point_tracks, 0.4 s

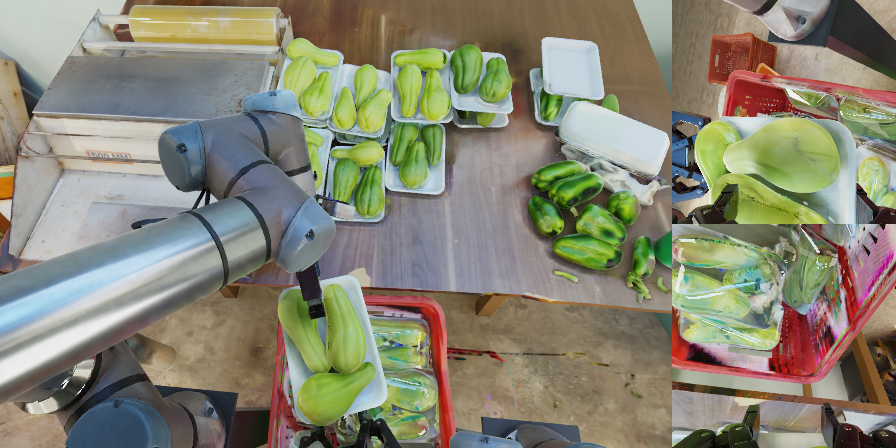R 6 283 552, -12 -31 94, -98 19 -7, 53. L -31 126 594, 19 93 30, -12 -29 95, 87. Camera 752, -5 -44 -89
0: (353.7, 494.1, 0.439)
1: (363.9, 408.4, 0.555)
2: (316.0, 419.5, 0.550)
10: (299.9, 233.3, 0.558)
11: (314.4, 287.5, 0.646)
12: (319.0, 320.4, 0.543)

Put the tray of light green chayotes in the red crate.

0: (356.4, 508.0, 0.450)
1: (371.5, 422.2, 0.564)
2: (324.2, 428.2, 0.562)
10: (321.0, 245.6, 0.571)
11: (330.0, 297.8, 0.658)
12: (333.1, 332.5, 0.555)
